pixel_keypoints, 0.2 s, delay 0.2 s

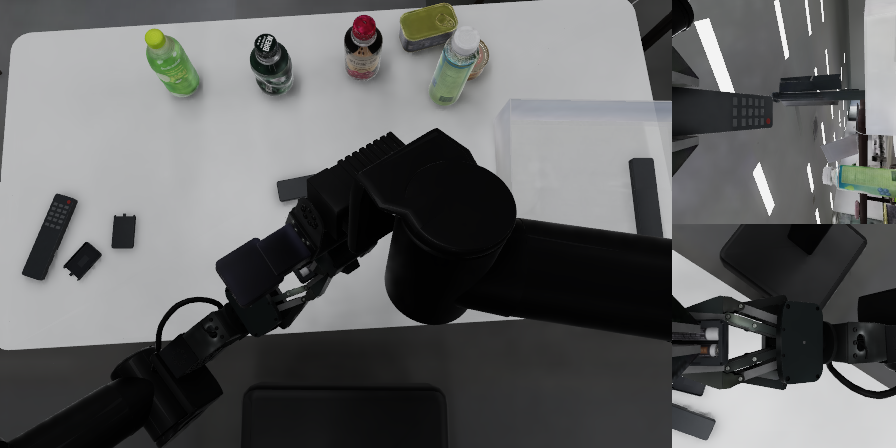R -22 40 611, -19 34 92, -58 -79 17, 10. L -27 47 645, 78 -60 -20, -57 -80 17, 38. Camera 853, -2 -20 -98

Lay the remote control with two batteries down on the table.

R535460511526549504493480515 L411629502470534501488573506
